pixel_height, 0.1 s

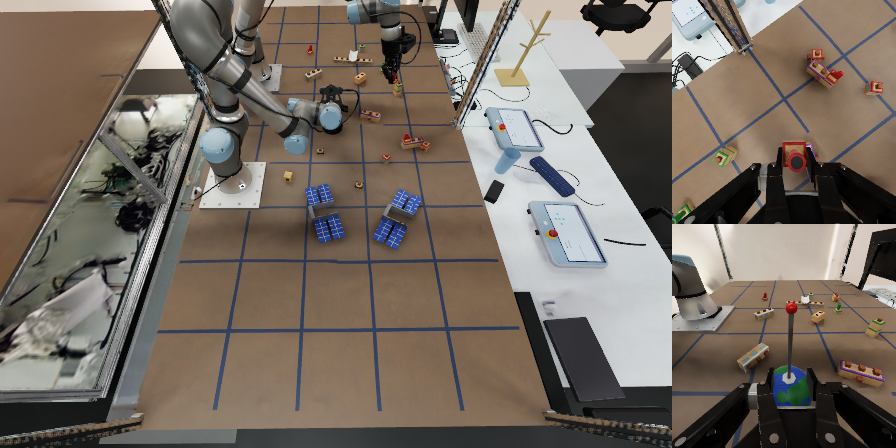R -26 845 1083, 0 49 87, 100 0 0, 45. L 244 785 1179, 20 97 -13, -58 1 -81, 31. Camera 991, -1 87 49, 100 1 0

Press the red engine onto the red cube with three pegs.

R332107161500500500500 L393079206500500500469
